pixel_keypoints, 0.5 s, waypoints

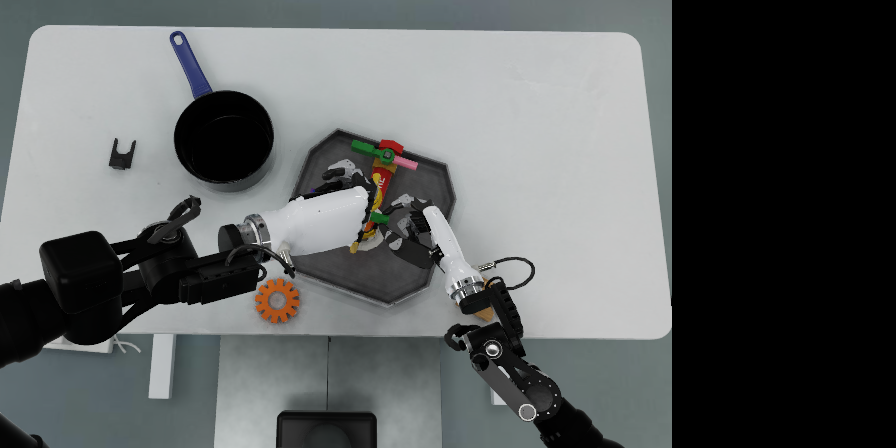R 73 -8 930, -94 -34 3, 33 -90 27, 14, tips -54 120 196, -56 172 188, -64 128 153, -84 130 144, -104 131 134. L 4 -38 773, 10 -25 96, 98 18 -6, 17, tips 38 130 191, 45 178 196, 56 131 159, 76 135 150, 96 137 141. Camera 993, 0 -24 -97

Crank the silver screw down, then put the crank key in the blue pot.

R618531500544501502549484498t500500500i500500500 L491477504509447504493444503i500500500
